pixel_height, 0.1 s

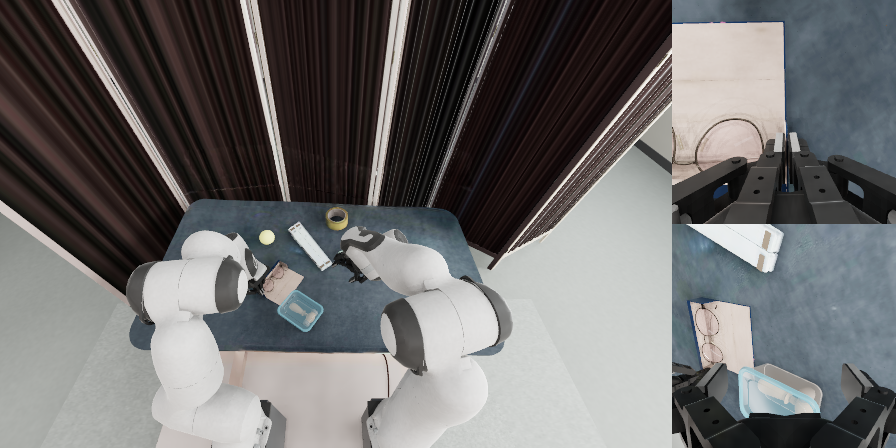R 27 957 582, -55 83 12, 73 55 -41, 85. L -321 1082 568, 17 98 -10, -49 -1 -87, 3. Camera 1127, 0 75 66, 100 0 0

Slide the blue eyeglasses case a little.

R342273171500500500499 L261291046502500503497
